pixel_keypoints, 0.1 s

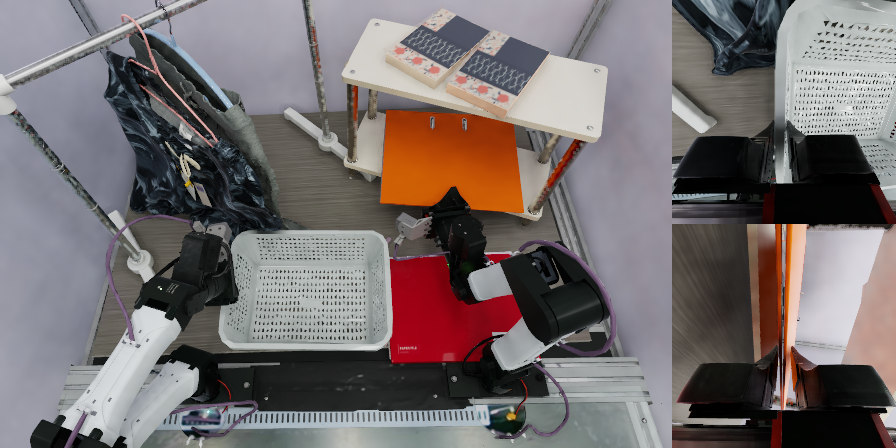R 266 -67 1002, -14 -76 63, -3 -63 -77, 18. L -225 141 932, 11 -6 99, 99 -8 -12, 16. Camera 961, -3 -51 -86

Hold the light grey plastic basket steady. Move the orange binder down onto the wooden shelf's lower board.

R633520505615465499617456513 L374617500400597501391598499
